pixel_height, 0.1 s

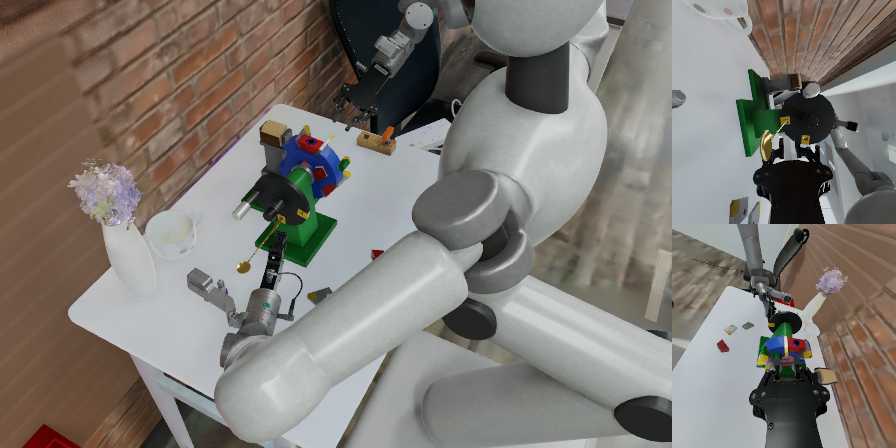R 15 744 979, -58 46 -67, -81 -41 42, 25. L -112 879 761, 14 3 99, 11 -99 2, 20. Camera 983, 0 73 68, 100 0 0

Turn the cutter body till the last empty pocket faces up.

R344120239500500500501 L276247101504493494499
